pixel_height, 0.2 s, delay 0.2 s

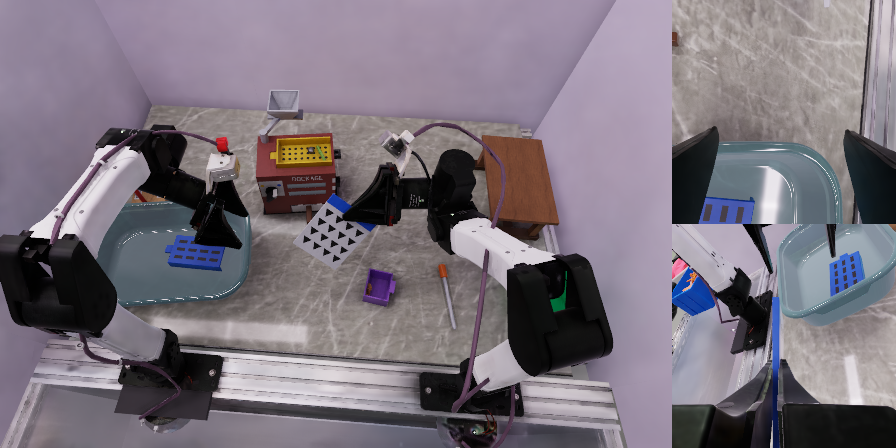R 29 610 374, -100 0 -1, -1 54 84, 4. L -185 654 369, 85 52 -10, 6 -30 -95, 85. Camera 849, 1 87 50, 100 -1 0

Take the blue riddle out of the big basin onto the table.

R367197225475513508496 L221232163511512529501
